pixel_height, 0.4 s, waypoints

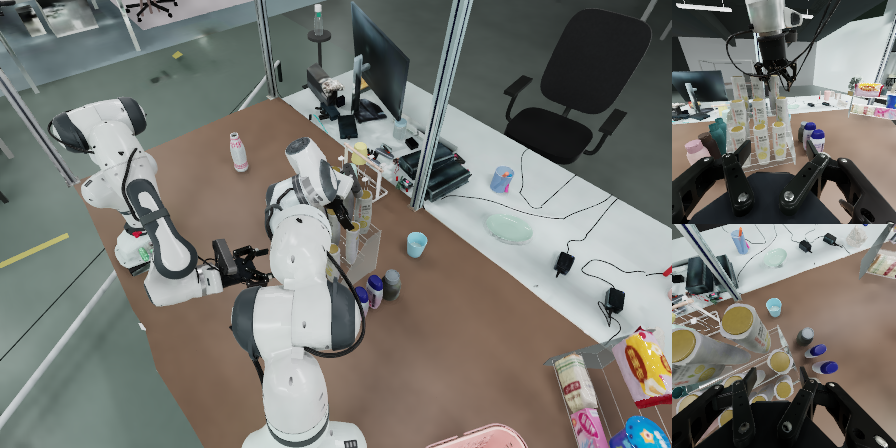R 39 926 820, 40 91 11, 28 -1 -96, 71. L -188 971 687, 86 22 45, 46 0 -89, 88. Camera 1262, 0 76 65, 100 0 0

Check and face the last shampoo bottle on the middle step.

R353230280501500501499 L273262291500500500501
